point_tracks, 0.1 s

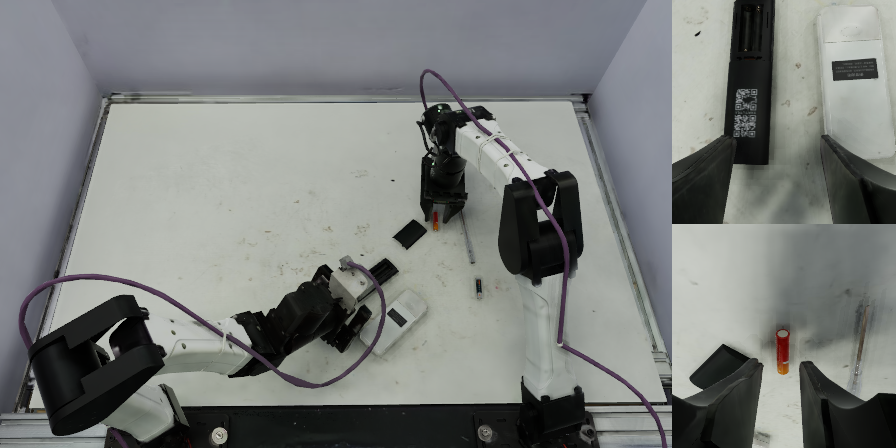R 206 -21 1084, 0 45 90, 100 8 -4, 27. L 22 153 959, 63 -23 74, 66 66 -36, 65. Camera 947, 0 -51 -86
0: (448.0, 183.6, 0.977)
1: (425.4, 212.9, 1.085)
2: (448.3, 214.8, 1.084)
10: (303.0, 334.1, 0.871)
11: (364.2, 325.9, 0.944)
12: (332.6, 292.1, 0.975)

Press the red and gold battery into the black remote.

0: (448.2, 183.1, 0.974)
1: (425.2, 212.1, 1.083)
2: (448.0, 214.0, 1.081)
10: (297.5, 323.6, 0.875)
11: (362.7, 313.9, 0.938)
12: (332.6, 280.3, 0.971)
